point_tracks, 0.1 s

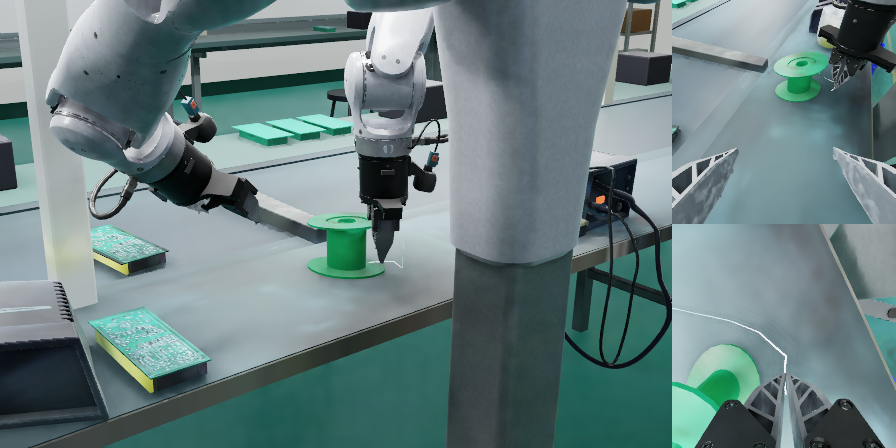R 65 44 1160, 0 95 32, 12 32 -94, 0. L -137 -8 1033, 39 43 81, 85 17 -50, 82. Camera 460, 0 -95 -32
0: (383.5, 173.0, 1.122)
1: (380.3, 252.4, 1.170)
2: (382.8, 257.5, 1.151)
10: (174.8, 171.5, 0.936)
11: (259.9, 224.2, 1.008)
12: (196.5, 211.1, 1.059)

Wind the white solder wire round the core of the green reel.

0: (366.4, 176.1, 1.110)
1: (365.0, 256.2, 1.158)
2: (365.0, 261.4, 1.139)
10: (174.8, 171.6, 0.936)
11: (260.2, 224.2, 1.008)
12: (196.5, 211.1, 1.059)
